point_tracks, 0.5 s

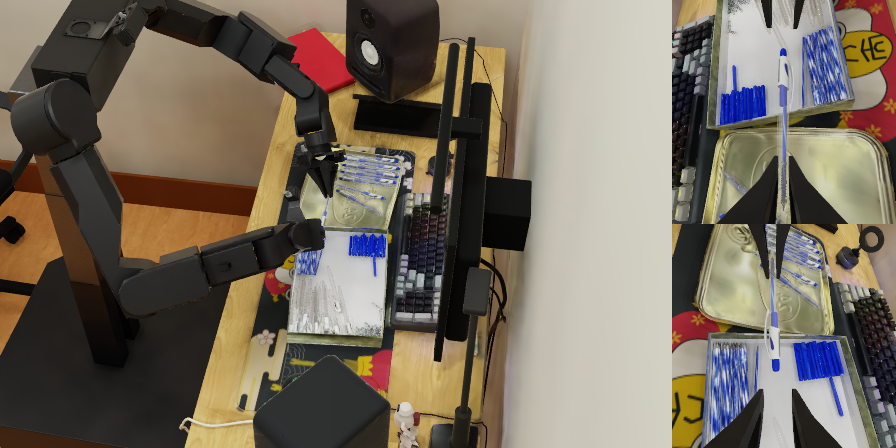R -41 23 2206, 42 -4 91, 90 -14 -42, 21. L -19 -71 2300, 20 98 6, -91 16 38, 8. Camera 1726, 0 -68 -74
0: (291.8, 237.6, 2.097)
1: (308.9, 235.8, 2.214)
2: (325.5, 233.4, 2.197)
10: (317.3, 140.8, 2.292)
11: (322.3, 193.9, 2.305)
12: (333.4, 191.8, 2.295)

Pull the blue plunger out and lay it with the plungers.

0: (292.6, 235.8, 2.100)
1: (309.6, 234.6, 2.218)
2: (326.5, 232.0, 2.200)
10: (318.6, 139.2, 2.286)
11: (324.6, 192.2, 2.296)
12: (332.5, 190.7, 2.288)
